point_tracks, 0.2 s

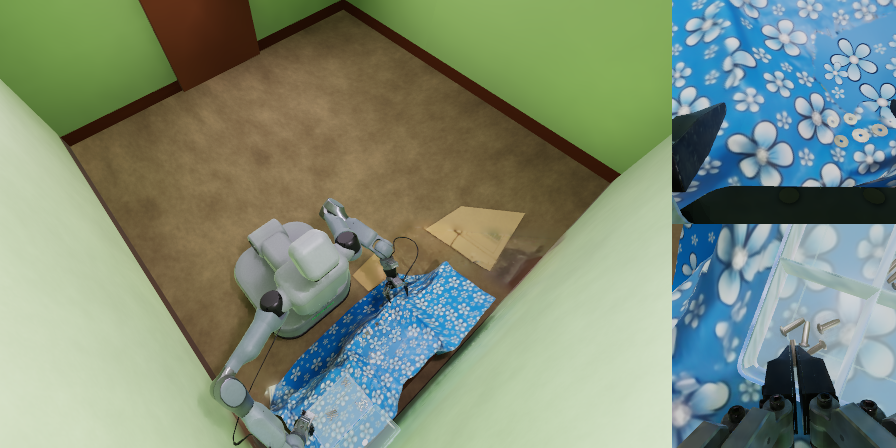R -124 906 1551, 15 17 97, 91 37 -20, 3. L 337 406 1772, 31 94 16, -91 34 -23, 101. Camera 1860, 0 -48 -88
0: (303.1, 429.2, 1.434)
1: (307.2, 416.9, 1.553)
2: (311.7, 419.4, 1.549)
10: (392.9, 279.7, 1.752)
11: (389.3, 304.7, 1.758)
12: (409.0, 295.7, 1.786)

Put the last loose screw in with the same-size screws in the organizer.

0: (302.7, 429.3, 1.435)
1: (307.0, 417.2, 1.554)
2: (311.1, 419.4, 1.550)
